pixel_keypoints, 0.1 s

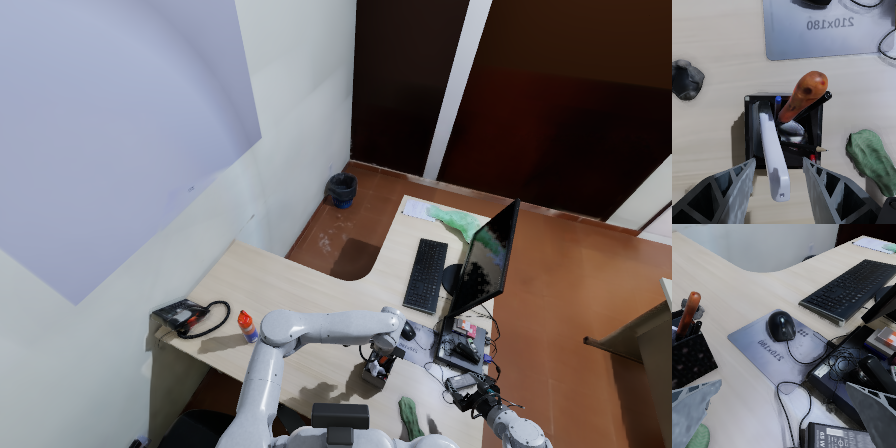R 413 517 996, -28 -19 94, 94 -25 23, 82. L 161 463 1062, 3 63 77, 88 35 -33, 31. Camera 1298, 0 -68 -73

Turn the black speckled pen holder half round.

L554679498556701499545692495
